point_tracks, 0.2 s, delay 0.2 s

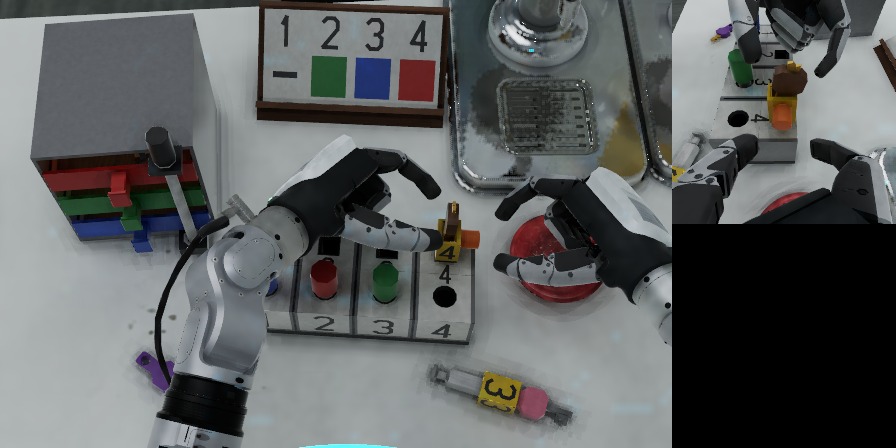R 162 11 840, -85 19 50, 8 -88 47, 40, tips 11 105 171, 8 166 178, -1 112 105, -22 117 102, -41 128 102. L 86 -10 825, 96 23 14, 9 -74 66, 51, tips 13 101 165, 19 173 178, 17 111 102, 38 117 97, 57 126 93. Camera 843, -3 -48 -88
0: (635.0, 211.5, 0.781)
1: (507.1, 264.4, 0.826)
2: (506.6, 208.4, 0.855)
3: (0.011, 0.105, 0.171)
4: (0.008, 0.166, 0.178)
5: (-0.001, 0.112, 0.105)
6: (-0.022, 0.117, 0.102)
7: (-0.041, 0.128, 0.102)
10: (303.5, 182.4, 0.808)
11: (428.6, 186.2, 0.848)
12: (427.2, 242.0, 0.801)
13: (0.013, 0.101, 0.165)
14: (0.019, 0.173, 0.178)
15: (0.017, 0.111, 0.102)
16: (0.038, 0.117, 0.097)
17: (0.057, 0.126, 0.093)

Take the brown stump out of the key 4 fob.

0: (618.7, 213.9, 0.786)
1: (493.0, 266.2, 0.831)
2: (492.6, 213.5, 0.859)
10: (318.8, 188.1, 0.812)
11: (442.4, 193.1, 0.852)
12: (442.2, 246.0, 0.806)
14: (0.019, 0.174, 0.178)
